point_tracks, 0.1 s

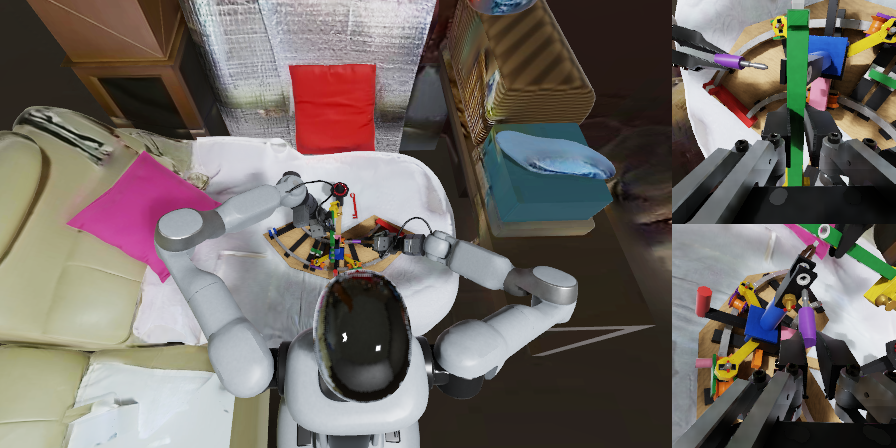R 89 66 1300, -84 -3 55, 4 -100 1, 12. L -12 25 1287, 43 44 79, -90 23 36, 13. Camera 1396, -1 -47 -88
0: (389.6, 243.5, 1.234)
1: (359.8, 246.0, 1.300)
2: (360.1, 237.3, 1.301)
10: (317.3, 216.0, 1.193)
11: (328.6, 231.9, 1.293)
12: (336.7, 229.8, 1.281)

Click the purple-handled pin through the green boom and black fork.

0: (389.5, 243.5, 1.234)
1: (359.8, 244.3, 1.300)
2: (360.0, 239.0, 1.301)
10: (319.0, 216.0, 1.196)
11: (331.8, 231.7, 1.293)
12: (336.7, 230.6, 1.286)
